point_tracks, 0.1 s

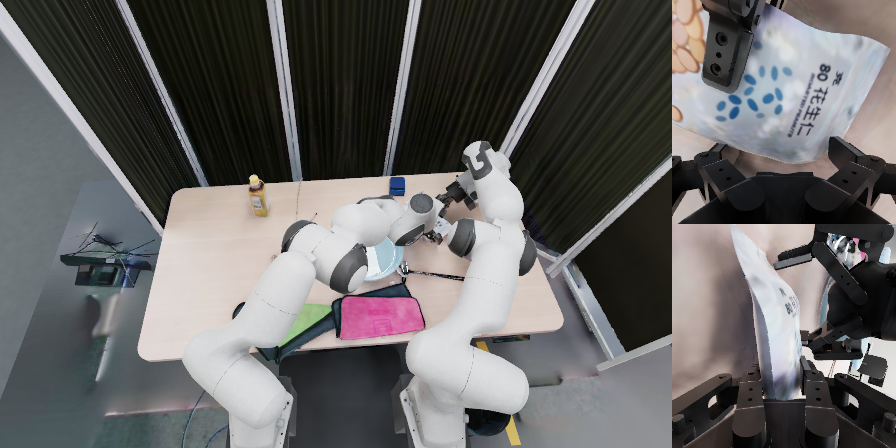R 349 -43 1392, -77 58 27, -44 -17 -88, 27. L 332 39 1388, 23 31 92, 76 54 -37, 85. Camera 1186, -1 -56 -83
0: (454.0, 194.0, 1.359)
1: (428.5, 214.0, 1.413)
2: (425.7, 211.6, 1.371)
10: (422.6, 224.6, 1.277)
11: (434.8, 241.8, 1.368)
12: (411.5, 226.8, 1.407)

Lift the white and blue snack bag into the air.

0: (454.6, 193.9, 1.360)
1: (429.4, 214.2, 1.413)
2: (426.6, 211.8, 1.372)
10: (422.7, 223.5, 1.269)
11: (434.9, 241.0, 1.360)
12: (411.5, 226.0, 1.399)
